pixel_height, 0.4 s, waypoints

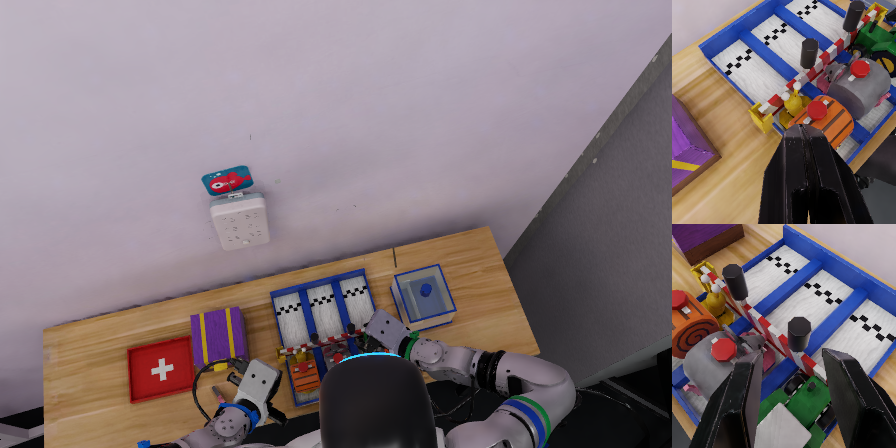R 38 1057 287, -71 58 40, 49 0 87, 35. L -120 1027 207, 38 62 69, 88 0 -48, 0. Camera 1159, -1 90 44, 100 1 0

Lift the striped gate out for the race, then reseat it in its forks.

R366333103501501500501 L277375133500500500500
